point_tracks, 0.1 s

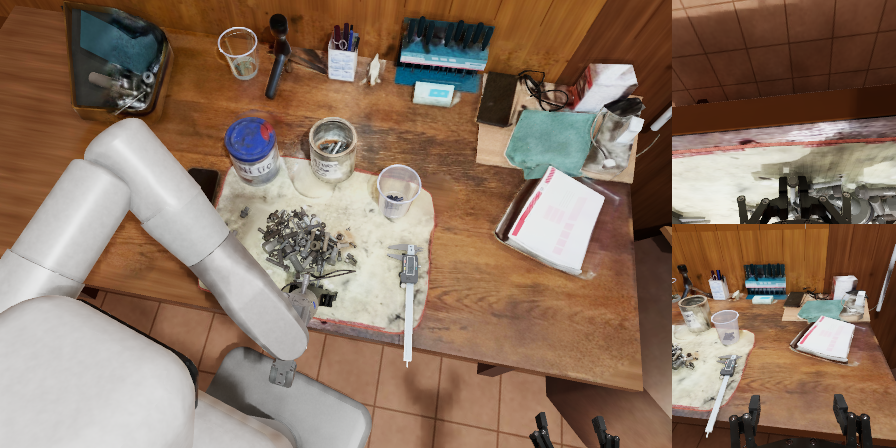R 319 275 643, 5 -77 63, 100 6 0, 70. L -41 132 961, 13 -6 99, -96 -25 11, 10. Camera 949, 0 -40 -92
0: (597.8, 531.4, 0.568)
1: (538.1, 424.7, 0.643)
2: (604.4, 428.7, 0.643)
10: (304.1, 302.2, 0.842)
11: (308.9, 287.1, 0.962)
12: (322.9, 291.0, 0.959)

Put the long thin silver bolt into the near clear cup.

10: (302.3, 304.9, 0.819)
11: (308.9, 289.6, 0.939)
12: (320.8, 293.0, 0.937)
